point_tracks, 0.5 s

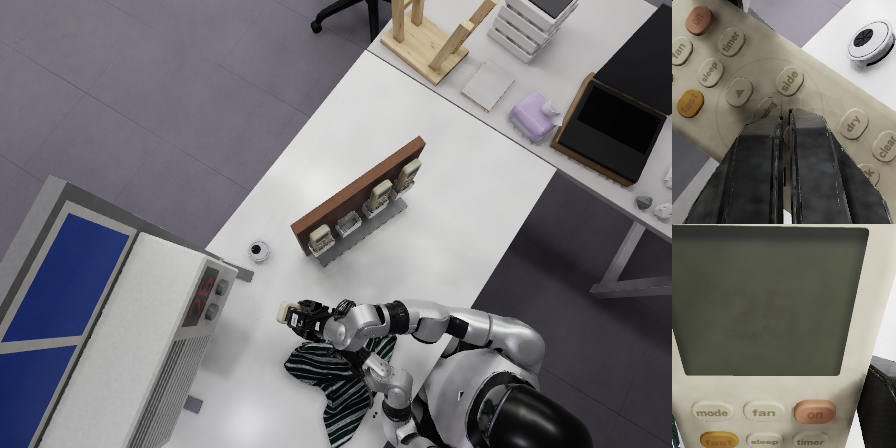R -86 204 865, -63 -3 78, 26 -95 17, 47. L -39 223 882, -75 -57 33, 57 -31 76, 0. Camera 1089, 0 -23 -97
0: (330.5, 328.1, 0.772)
1: (293.5, 329.8, 0.860)
2: (301.6, 300.4, 0.871)
10: (359.5, 357.7, 0.842)
11: (321.6, 319.4, 0.890)
12: (316.3, 323.7, 0.874)

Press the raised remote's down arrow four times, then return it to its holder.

0: (330.5, 328.4, 0.772)
1: (296.5, 319.9, 0.864)
2: (299.0, 310.8, 0.867)
10: (357.7, 356.5, 0.850)
11: (320.2, 319.4, 0.900)
12: (314.9, 323.6, 0.885)
